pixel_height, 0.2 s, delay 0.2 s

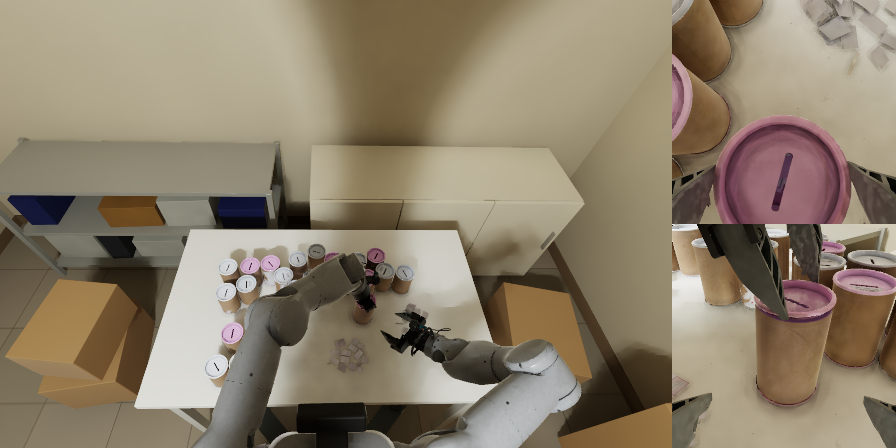R 221 1102 492, -67 41 62, 68 0 74, 81. L 140 1091 570, 33 93 14, 39 0 -92, 70. Camera 1208, 2 77 64, 100 -3 0

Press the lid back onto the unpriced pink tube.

R391323107500500500501 L365301118500500502485
